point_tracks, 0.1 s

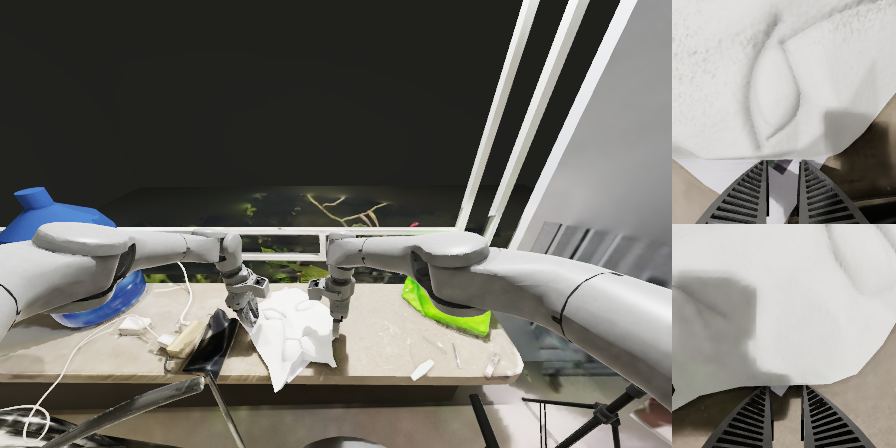R 2 359 788, -4 86 51, 14 -50 85, 29. L -295 341 820, 5 85 53, -18 53 -83, 30. Base. Camera 731, 0 -86 -50
0: (338.1, 305.3, 0.726)
1: (335.5, 335.9, 0.766)
2: (337.5, 323.0, 0.809)
10: (244.0, 297.0, 0.757)
11: (249.5, 326.3, 0.799)
12: (256.2, 314.1, 0.841)
base: (0.000, 0.000, 0.000)

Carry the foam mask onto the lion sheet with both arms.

0: (337.0, 306.3, 0.727)
1: (334.4, 336.9, 0.766)
2: (336.3, 323.9, 0.809)
10: (245.4, 297.2, 0.757)
11: (251.2, 326.5, 0.800)
12: (257.8, 314.1, 0.841)
